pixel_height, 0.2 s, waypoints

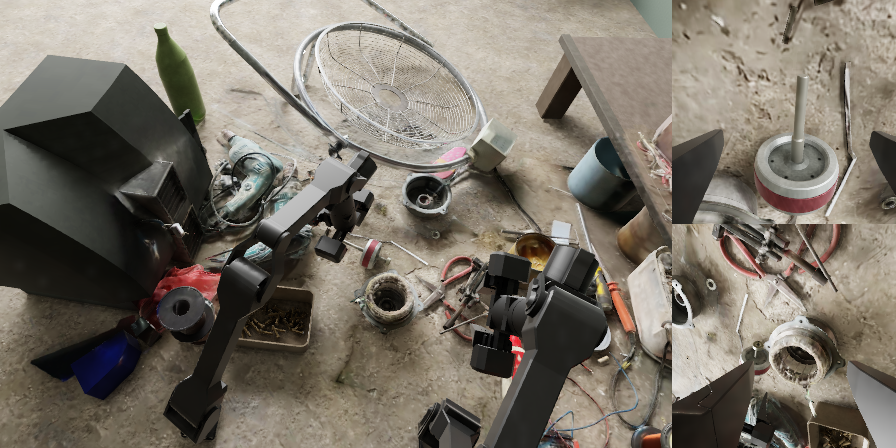R 265 659 253, -13 89 44, -23 40 -89, 54. L 54 820 489, 18 98 2, 45 -10 89, 86. Camera 898, 2 84 54, 100 -3 0

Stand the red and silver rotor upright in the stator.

R478309239500500500499 L350239076500500500500
